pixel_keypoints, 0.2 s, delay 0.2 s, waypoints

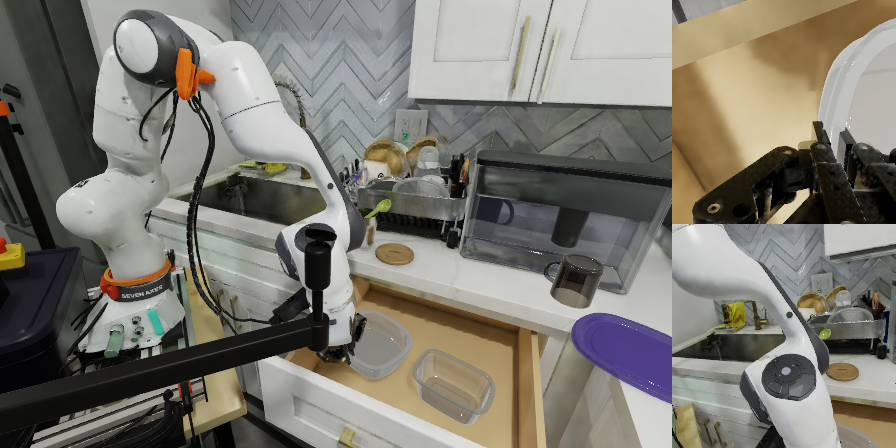R 28 295 703, 18 80 57, 71 -50 49, 11. Camera 664, 0 -91 -42

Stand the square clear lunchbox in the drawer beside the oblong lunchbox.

R503645502510700506516690498
